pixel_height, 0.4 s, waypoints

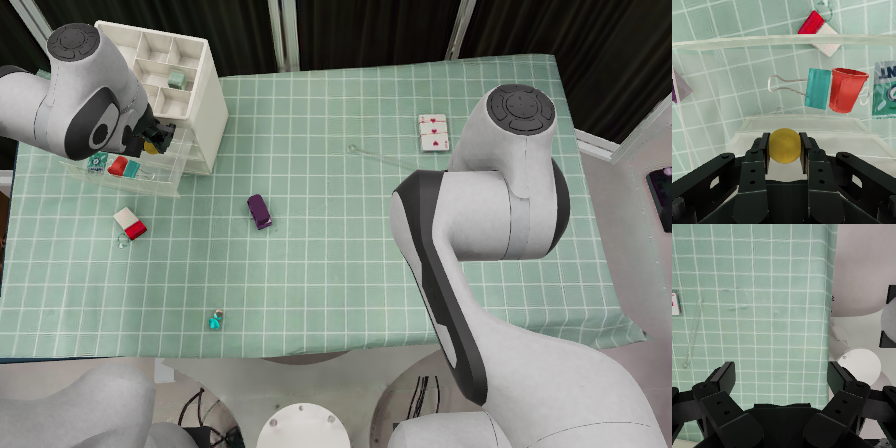R 191 854 339, -1 100 3, 2 3 -100, 85. L -327 999 545, 4 100 7, -98 3 19, 26. Camera 1161, 1 93 36, 100 -1 0

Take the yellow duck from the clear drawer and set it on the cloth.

L151141184499500500475
